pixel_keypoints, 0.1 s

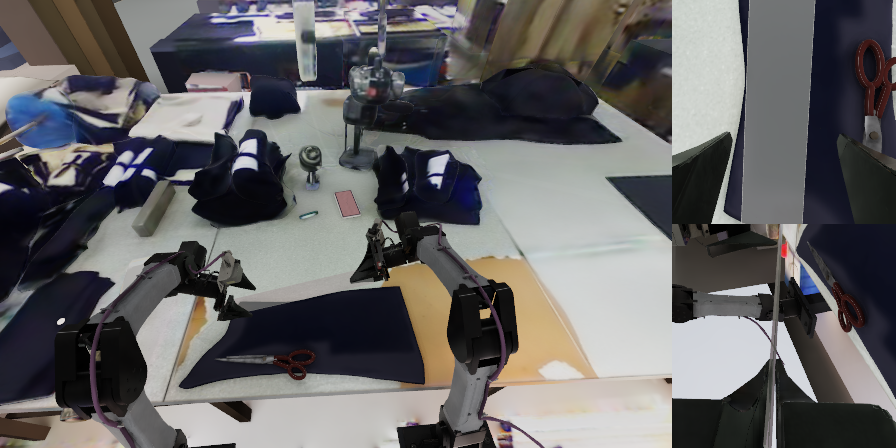R 48 142 741, -95 27 18, 32 63 71, 2. L -237 210 773, 89 26 37, 8 71 -70, 79. Camera 853, -1 -68 -73

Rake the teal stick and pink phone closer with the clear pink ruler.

R563564493517576502518580494 L353593442402629451404576461
